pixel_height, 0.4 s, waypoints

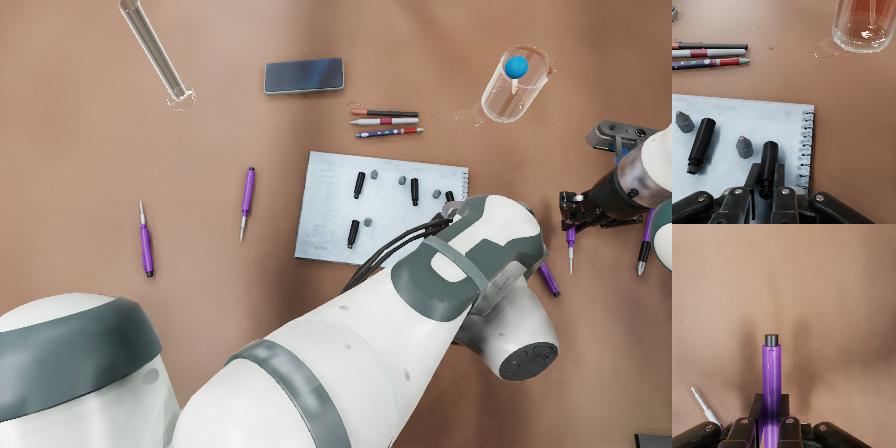R 415 704 248, -5 100 -1, 98 5 -18, 14. L 213 721 282, 0 64 77, 100 0 0, 13. Camera 748, 0 94 33, 100 0 0

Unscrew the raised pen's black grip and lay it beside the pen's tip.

R566228016501496494486 L454209032498500499511
